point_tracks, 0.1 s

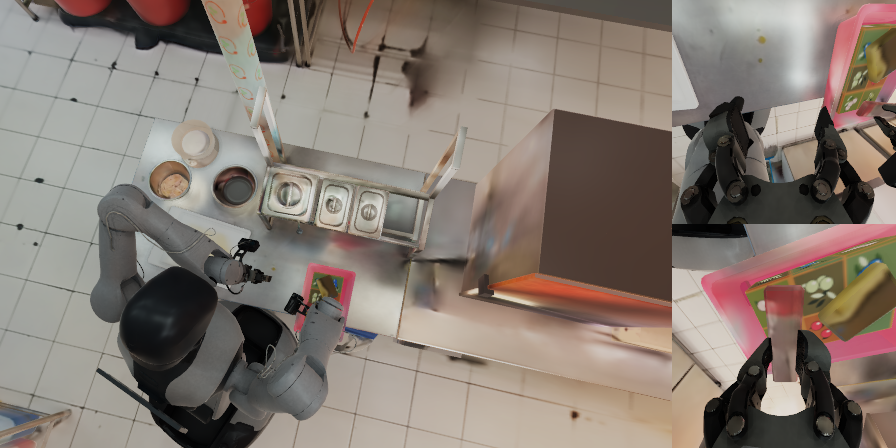R -57 319 1443, -13 18 98, 46 -86 22, 26. L -273 187 1438, 31 19 93, 93 13 -33, 73. Camera 1607, 0 -24 -97
0: (323.1, 314.7, 1.326)
1: (316.9, 319.3, 1.438)
2: (322.9, 307.6, 1.448)
10: (241.6, 273.9, 1.326)
11: (270.9, 278.8, 1.422)
12: (248.0, 274.3, 1.454)

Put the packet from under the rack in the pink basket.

0: (323.3, 314.4, 1.326)
1: (318.8, 315.6, 1.441)
2: (321.4, 310.5, 1.445)
10: (241.6, 273.9, 1.326)
11: (271.0, 278.8, 1.422)
12: (248.0, 274.3, 1.454)
